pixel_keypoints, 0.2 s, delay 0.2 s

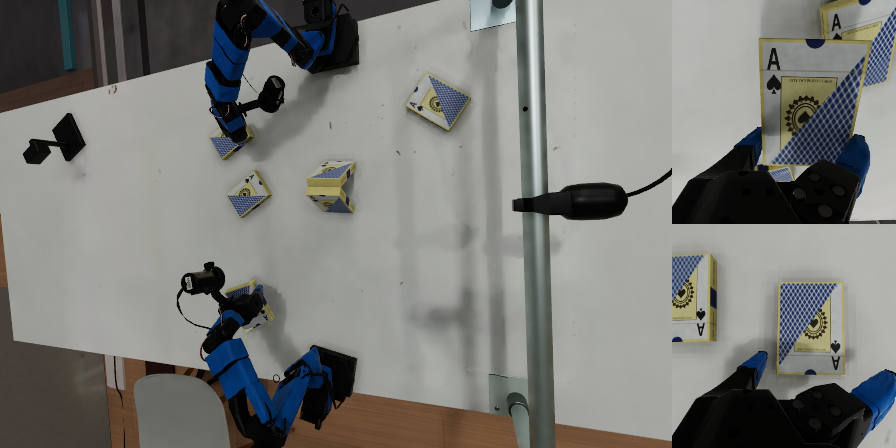R -207 -187 717, -6 22 97, -49 -86 16, 85. L -169 135 679, 14 -31 94, -90 35 25, 65. Camera 645, -36 7 -93

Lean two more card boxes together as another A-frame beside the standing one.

R391320513416401509392338511 L389654500406606493425596508
